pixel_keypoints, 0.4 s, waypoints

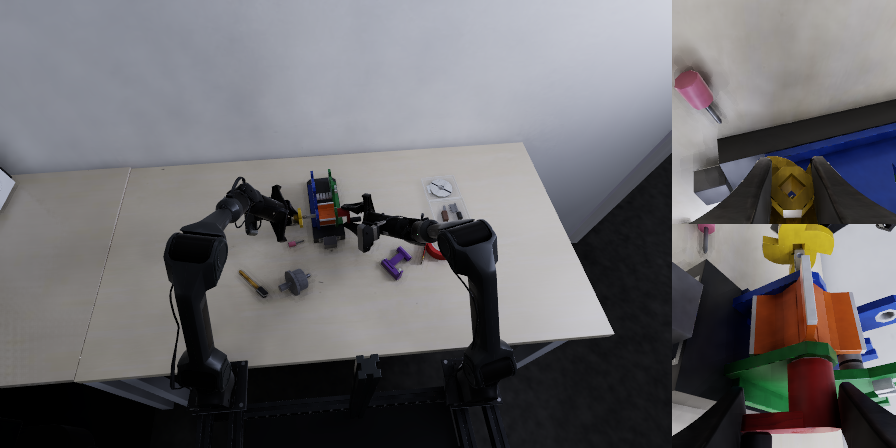R 33 -22 1122, -82 -20 54, -9 -88 -47, 51. L -125 -15 1113, 48 21 85, -14 -94 31, 22. Camera 1005, -1 -54 -84

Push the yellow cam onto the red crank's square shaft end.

R547501500512495492511482509 L434478500459487497459497504
